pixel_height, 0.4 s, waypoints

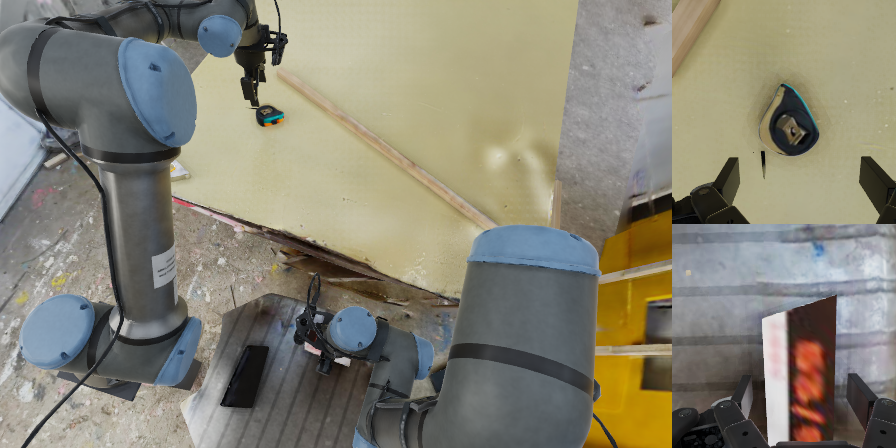R 59 1004 146, -9 99 4, 35 0 94, 73. L -145 830 782, 10 99 -7, -11 -6 -99, 88. Camera 1025, 7 90 43, 100 -8 0

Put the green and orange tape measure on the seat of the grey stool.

R332341090500500500499 L265105151500501500500
